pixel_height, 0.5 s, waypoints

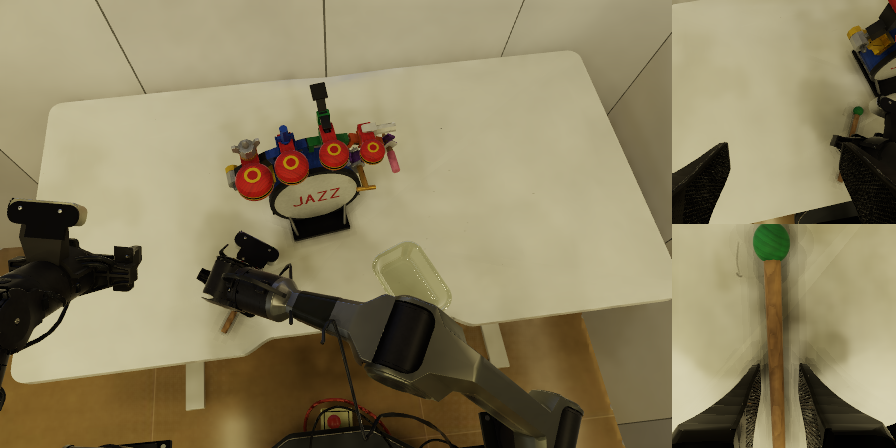R -170 852 262, -10 97 21, 90 18 -40, 28. L -311 605 245, 4 79 61, 100 1 -7, 80. Camera 868, 0 90 43, 100 1 0

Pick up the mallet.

R252291080504496499542 L104253263500500500501
